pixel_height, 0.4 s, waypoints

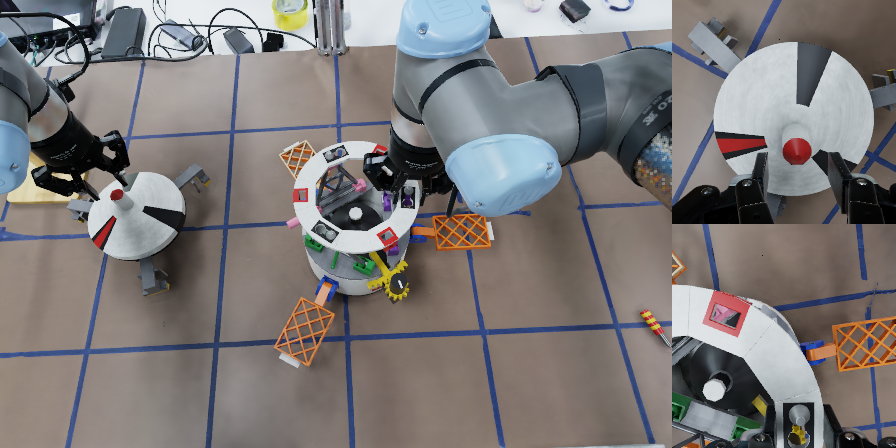R 84 570 308, 1 100 -1, 100 -1 -10, 34. L -412 620 365, -1 100 0, 84 1 54, 46. Camera 803, -4 91 42, 100 4 0

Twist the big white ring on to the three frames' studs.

R409196233500500500471 L108186183500500500501
